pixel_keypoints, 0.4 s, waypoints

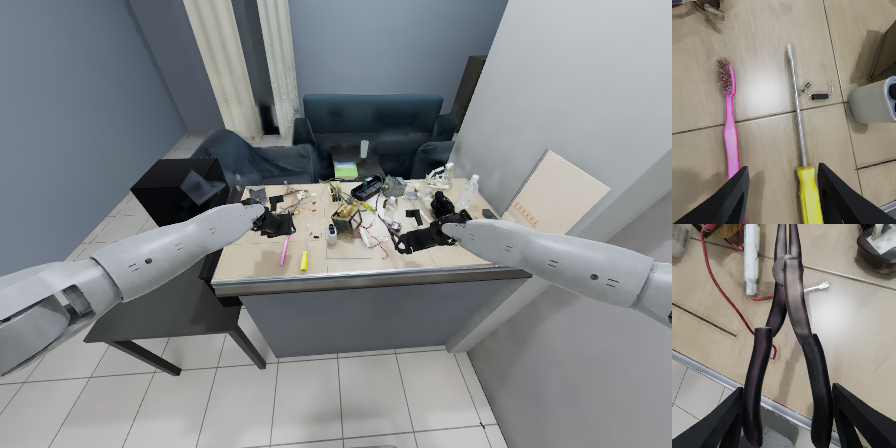R 237 76 799, -43 31 85, 87 -12 48, 57. L -173 26 826, 31 27 91, 95 -12 -29, 45. Base. Head -3 45. Camera 704, 0 -71 -70

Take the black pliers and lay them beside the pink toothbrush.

R602512442561517423566518413 L428490448467488409453498449 B500500500
